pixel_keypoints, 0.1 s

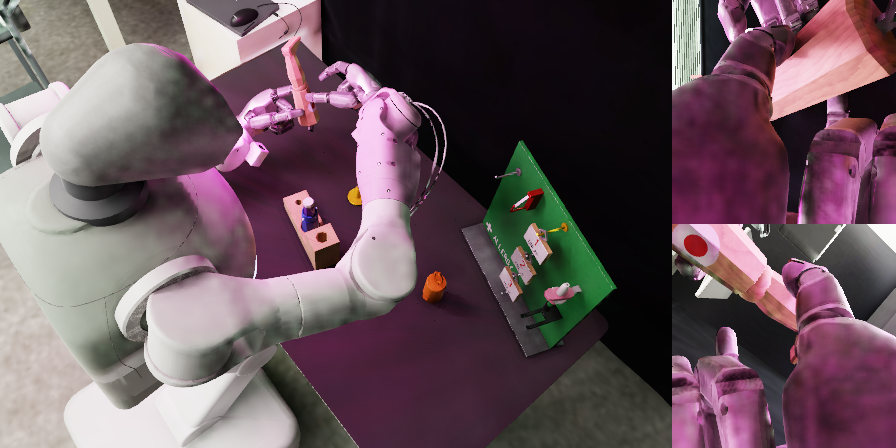R -36 -282 1163, -82 2 57, -38 72 -58, 55, tips -55 -64 201, -51 -130 201, -26 -78 97, -6 -81 91, 13 -87 80. L -70 -258 1217, 90 13 -41, 38 -69 62, 37, tips -52 75 194, -53 124 195, -28 80 95, -8 83 91, 11 89 81. Camera 1156, 0 -51 -86

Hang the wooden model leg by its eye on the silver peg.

R531293514489289511474319505t500500500i500500500 L423322500471322491467330510t500500500i500500500m500500500r500500500
